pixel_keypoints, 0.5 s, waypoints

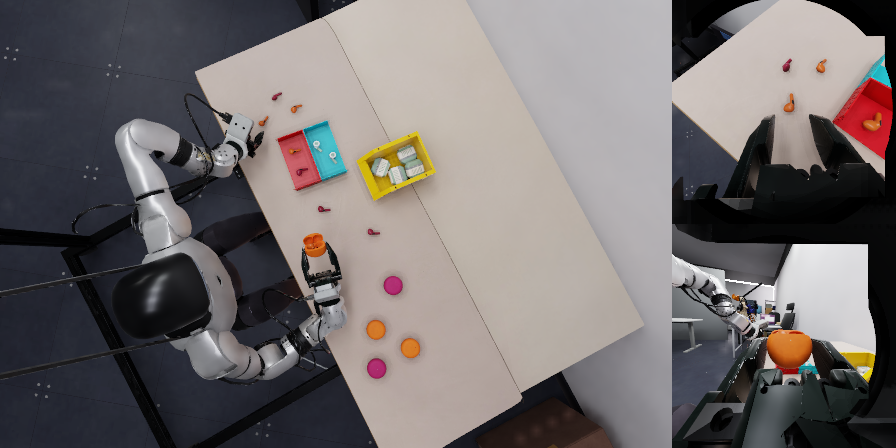R -45 58 922, -25 -95 -18, 97 -25 -2, 49. L -212 -245 1059, 33 -63 70, 88 47 1, 40. Camera 1077, 0 -8 -100

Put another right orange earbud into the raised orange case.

R494610500474540499486536500 L401391501434364502410349504
